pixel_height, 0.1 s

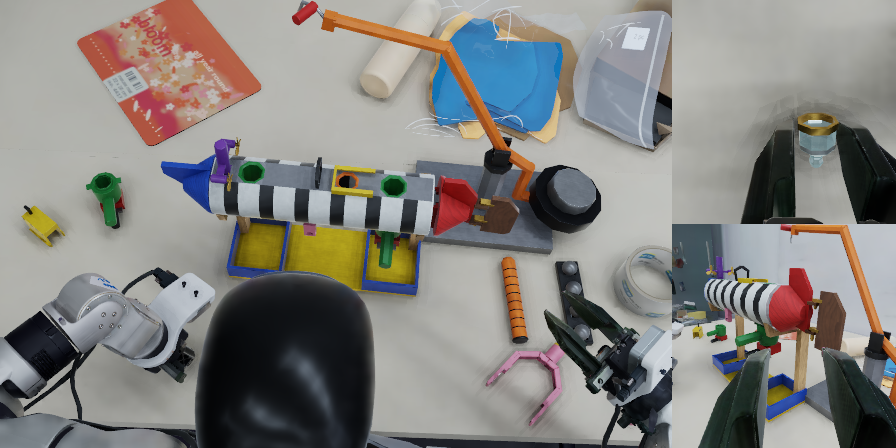R 236 703 301, -68 -21 70, 72 -1 70, 27. L -196 879 317, 15 97 18, 78 -1 -63, 21. Camera 893, 0 87 50, 100 0 0

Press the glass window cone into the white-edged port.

R560310190500500500501 L182352014500500501494
